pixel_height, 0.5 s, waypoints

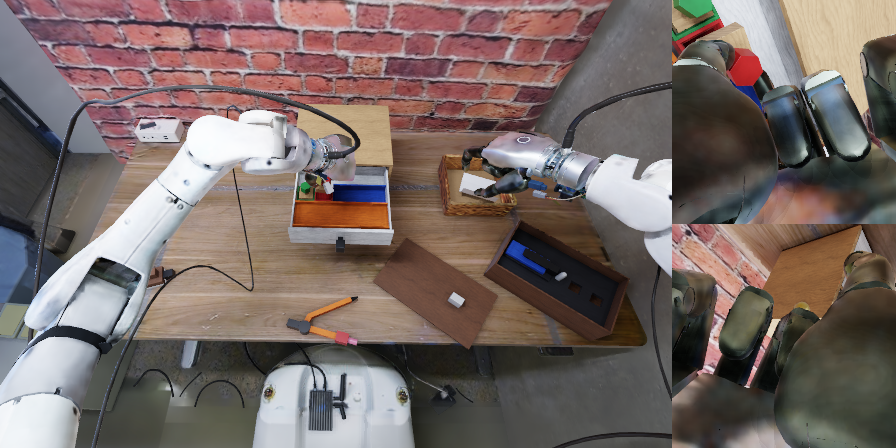R 289 531 432, -42 90 14, 31 29 -91, 43, tips 40 -135 242, 41 -190 243, 32 -140 150, 53 -143 143, 67 -149 120. L -23 592 483, -28 89 36, 87 8 48, 20, tips -5 150 236, -5 181 234, 4 149 142, 22 154 133, 41 162 118. Camera 833, 0 85 52, 100 0 0

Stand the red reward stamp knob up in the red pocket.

R475181302500500500499 L326187219503499501480i500500500
